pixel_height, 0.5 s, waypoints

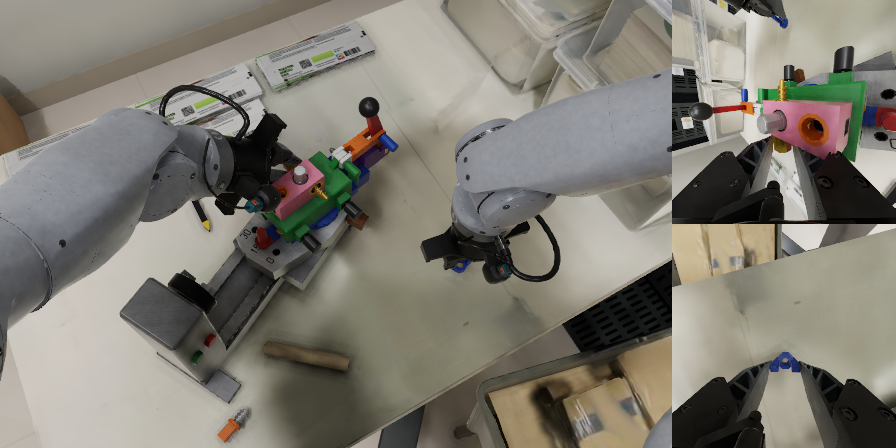R 183 754 328, 2 100 3, -96 3 -28, 33. L -63 654 428, 54 70 46, -52 71 -47, 21. Camera 809, 0 89 46, 100 0 0

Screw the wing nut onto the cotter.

R432246104562473515467 L290164155500500500479
